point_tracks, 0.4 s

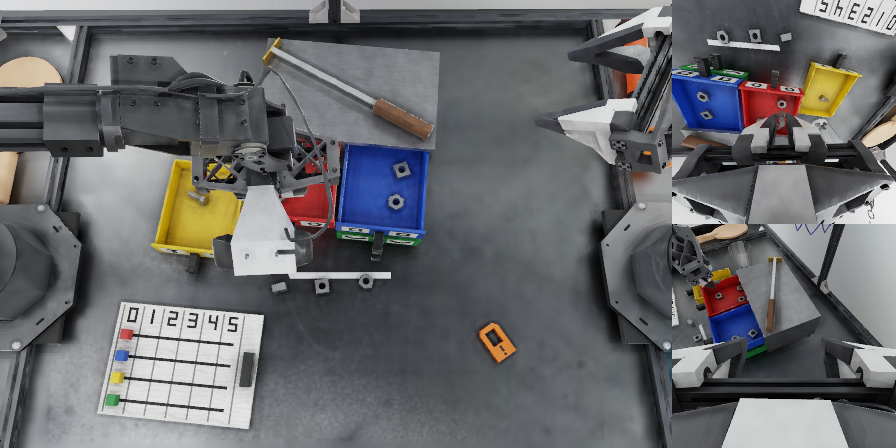R 224 -135 480, -68 -20 71, 50 -83 24, 76. L -74 -47 601, -2 15 99, -100 6 -3, 14. Camera 688, -1 -29 -96
0: (713.2, 86.8, 0.395)
1: (544.5, 124.6, 0.469)
2: (582.4, 49.7, 0.492)
10: (262.9, 157.3, 0.483)
11: (261.6, 186.3, 0.601)
12: (289.7, 184.5, 0.602)

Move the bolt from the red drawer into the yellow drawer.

0: (713.1, 87.0, 0.395)
1: (544.4, 124.7, 0.469)
2: (582.4, 49.9, 0.492)
10: (195.5, 168.8, 0.485)
11: (214.6, 196.5, 0.603)
12: (230.8, 195.6, 0.604)
